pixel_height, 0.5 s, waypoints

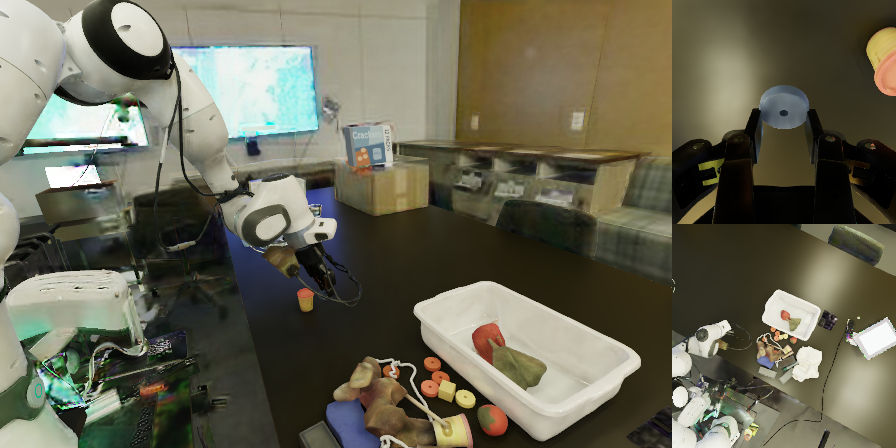R -54 447 804, 26 95 18, -56 0 83, 35. Camera 557, -2 31 95, 100 6 0

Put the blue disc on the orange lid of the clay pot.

R313280112500495498465
